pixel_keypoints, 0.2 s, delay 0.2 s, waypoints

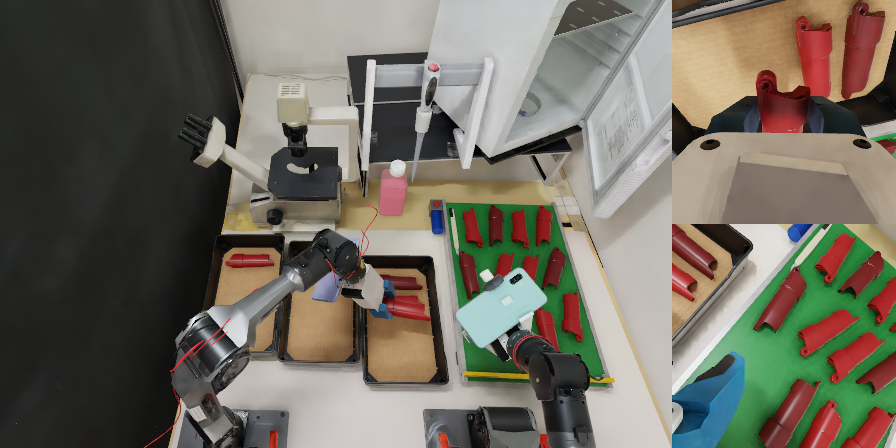R 317 209 878, -3 -10 99, 82 -57 -4, 45. L 122 189 942, 38 45 81, 19 -89 41, 36. Camera 1007, -2 -56 -83

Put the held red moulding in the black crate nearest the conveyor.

R680679514643660514673641512 L539599510554612508553642507
